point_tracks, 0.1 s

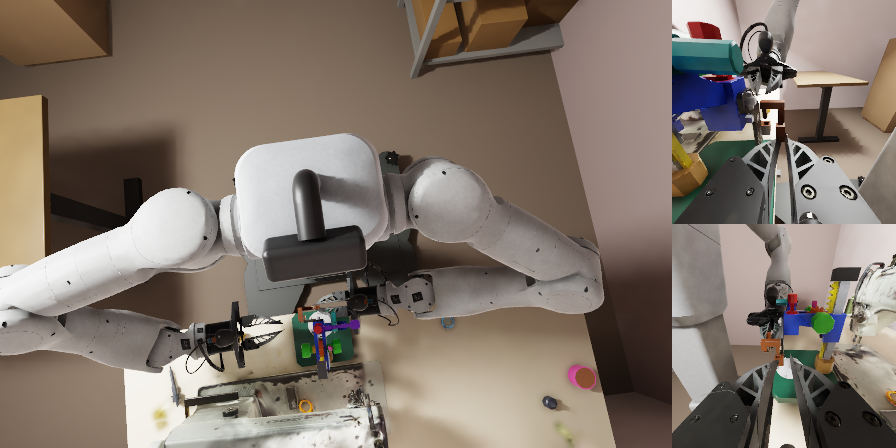R -136 246 919, 96 -11 25, 16 97 -18, 20. L -50 208 960, -95 17 25, -12 -97 19, 9. Camera 1047, 0 -16 -99
0: (227.0, 336.2, 0.889)
1: (277.9, 318.5, 0.923)
2: (280.1, 335.7, 0.916)
10: (362.8, 301.7, 0.930)
11: (315.3, 301.6, 0.963)
12: (316.6, 313.3, 0.957)

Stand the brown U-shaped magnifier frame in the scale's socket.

0: (227.0, 336.1, 0.889)
1: (277.9, 318.5, 0.923)
2: (280.1, 335.8, 0.916)
10: (363.1, 301.6, 0.933)
11: (316.0, 303.2, 0.966)
12: (316.9, 311.3, 0.962)
